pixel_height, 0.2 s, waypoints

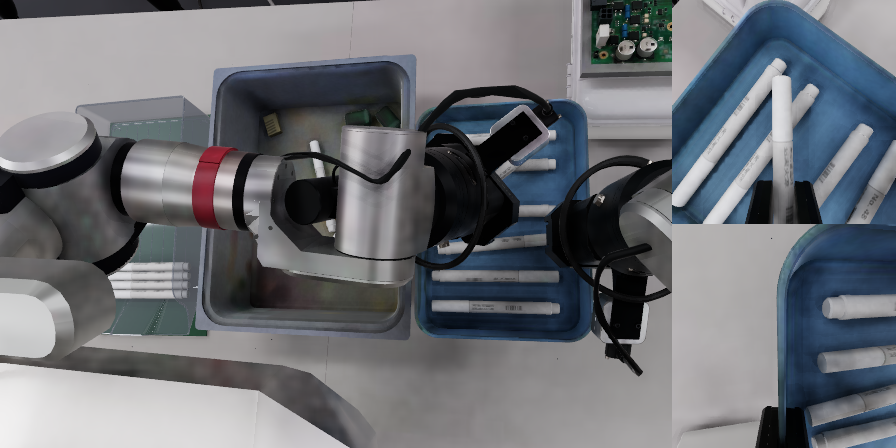R 91 701 80, -23 97 0, -97 -23 2, 2. L -14 684 142, 32 91 25, 59 1 -81, 12. Camera 856, -26 96 15, 97 26 0

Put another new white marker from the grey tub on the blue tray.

R585240155500500500498 L483187167500500500494
